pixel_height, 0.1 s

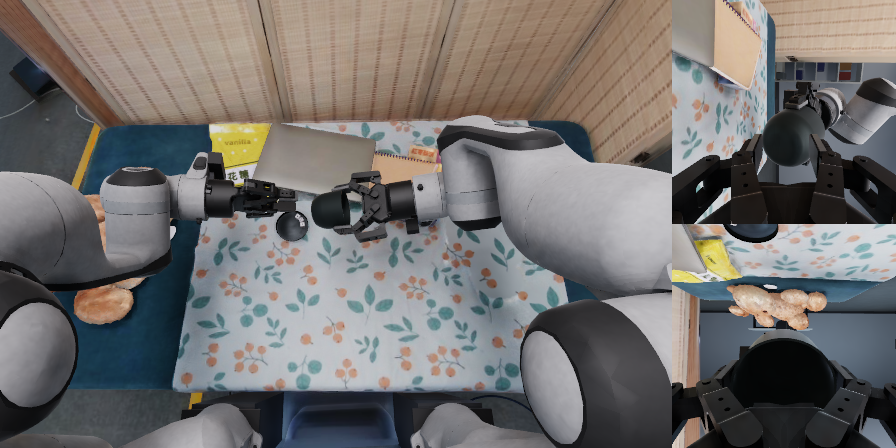R -8 682 297, -97 24 -4, 5 0 -100, 75. L -107 674 314, 98 20 4, 20 -98 2, 42. Camera 896, -1 93 36, 100 2 0

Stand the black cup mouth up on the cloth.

R340219199501500480460 L290203206498499519482
